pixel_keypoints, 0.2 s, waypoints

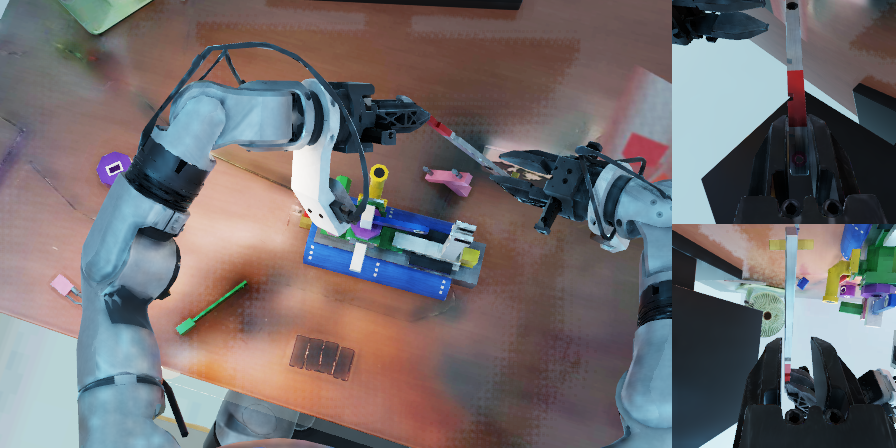R 170 -55 840, -72 -28 63, -44 89 -11, 19. L 76 -104 806, 84 -9 54, -55 -20 81, 12. Camera 961, 0 -23 -97

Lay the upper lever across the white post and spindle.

R780458494677385494663431496 L474339496574333489587336500
